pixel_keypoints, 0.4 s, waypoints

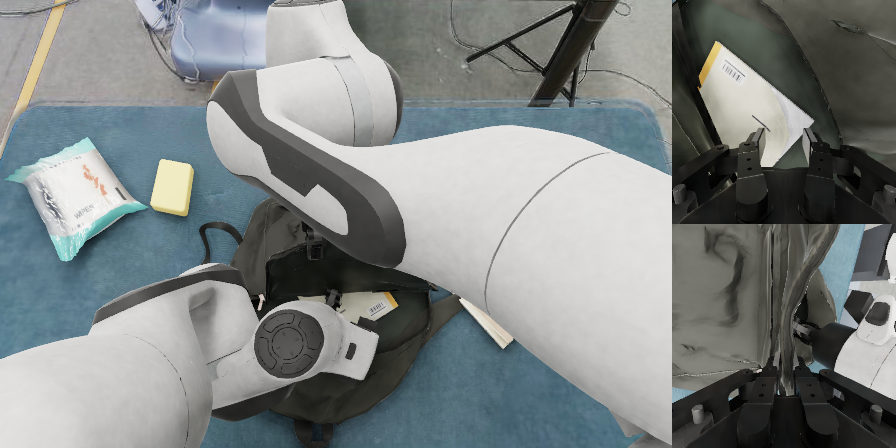R -31 30 674, 0 76 65, 14 64 -75, 9. L -16 178 798, 10 17 98, -35 93 -13, 40. Camera 847, -1 -39 -92

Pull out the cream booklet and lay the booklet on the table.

R475428499476524495478538504 L485657519488675517500630516
